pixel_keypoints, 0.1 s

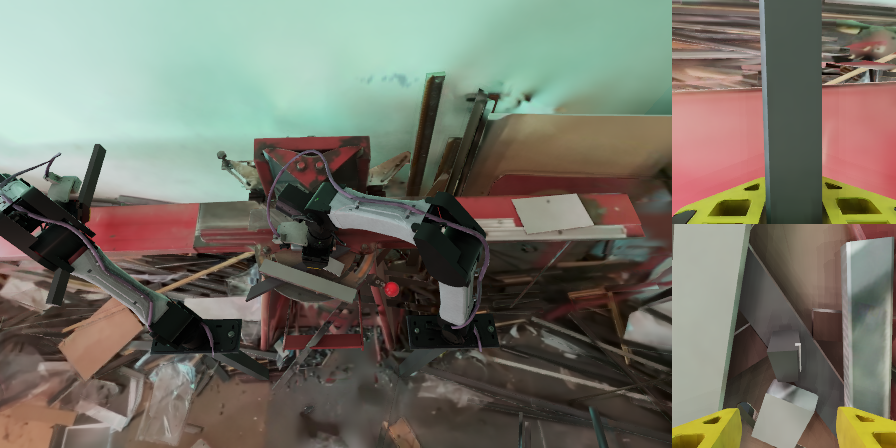R -50 71 908, -14 46 88, 9 -87 48, 41. L -708 -24 1019, 0 7 100, 100 0 0, 16. Camera 919, -2 -47 -88

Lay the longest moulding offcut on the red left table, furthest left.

R485510500479558502482528498 L220488522257494519251494520
